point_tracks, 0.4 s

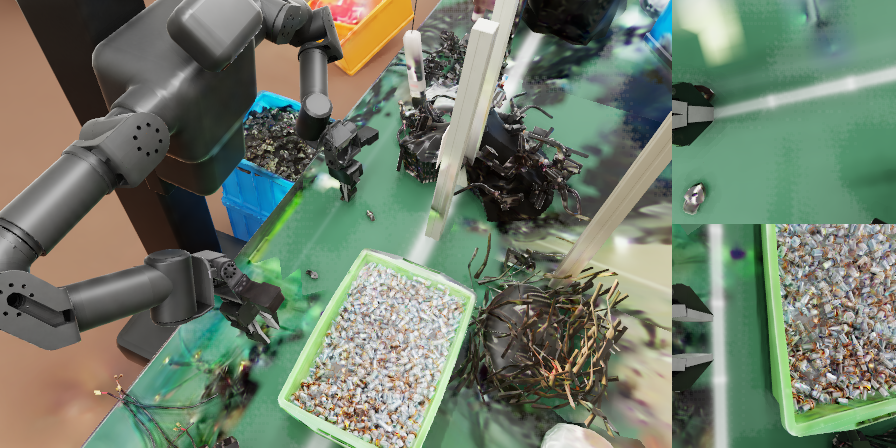R -145 225 1088, 39 69 61, -50 72 -49, 29. L 38 -82 1471, 12 68 73, 74 42 -52, 0. Camera 1133, 0 -61 -79
0: (238.3, 296.4, 1.015)
1: (273.7, 321.2, 1.100)
2: (260.6, 340.3, 1.076)
10: (344.5, 163.3, 1.384)
11: (351.8, 196.7, 1.465)
12: (346.5, 194.0, 1.476)

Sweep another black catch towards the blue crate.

0: (238.3, 296.4, 1.015)
1: (273.7, 321.3, 1.100)
2: (260.7, 340.2, 1.076)
10: (333.2, 154.8, 1.403)
11: (338.3, 189.2, 1.483)
12: (334.7, 185.4, 1.496)
